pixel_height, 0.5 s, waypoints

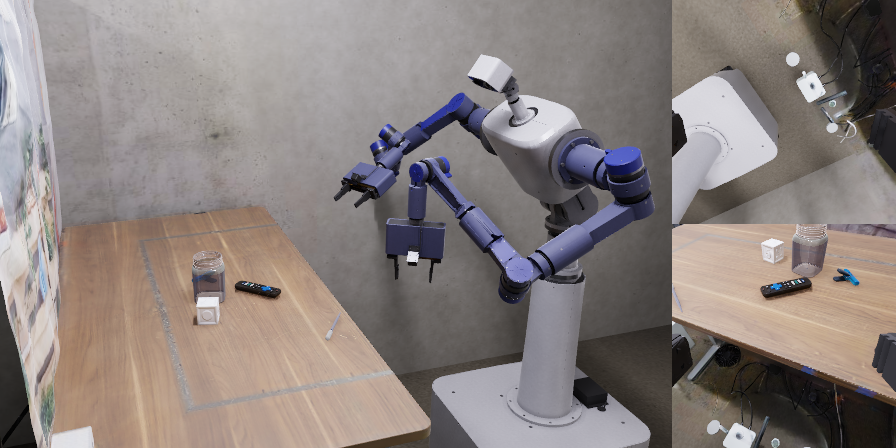R 36 666 2038, -66 44 -61, -68 0 73, 82. L 205 759 1680, -1 100 1, -98 -1 22, 82. Base. Head 0 55. Camera 871, 0 34 94, 100 0 0

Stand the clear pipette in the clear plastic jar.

R347200205500500500500 B525503500 E500500
